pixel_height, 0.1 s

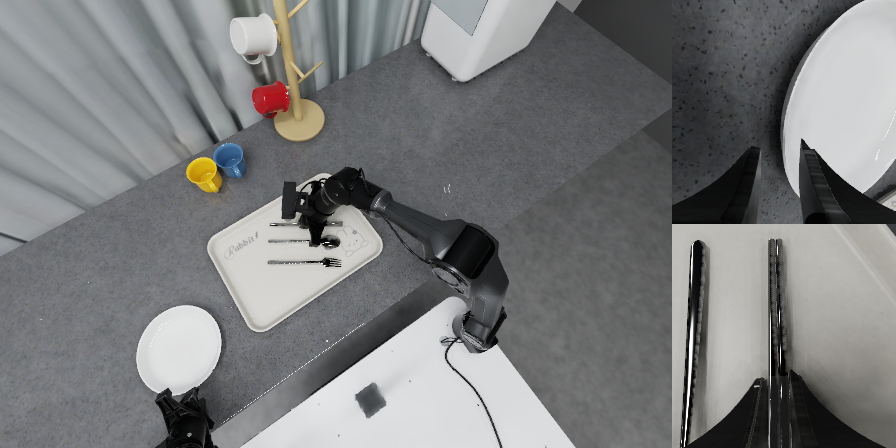R -84 744 285, -46 89 -2, 0 3 100, 10. L -284 702 -108, -30 83 47, -44 -56 70, 23. Camera 760, 0 93 36, 100 0 0

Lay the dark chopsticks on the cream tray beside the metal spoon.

R302220020503502503490 L193402065499500500499
